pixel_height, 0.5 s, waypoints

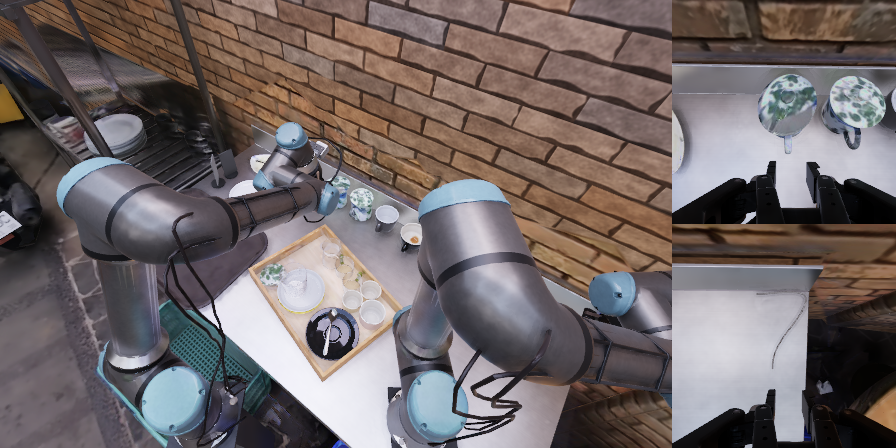R 628 806 273, 0 100 0, 79 0 -61, 30. L -50 815 780, 20 94 27, 80 0 -60, 34. Camera 958, 0 79 62, 100 -1 0

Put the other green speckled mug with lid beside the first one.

R594342152501500500501 L317188165500501500499
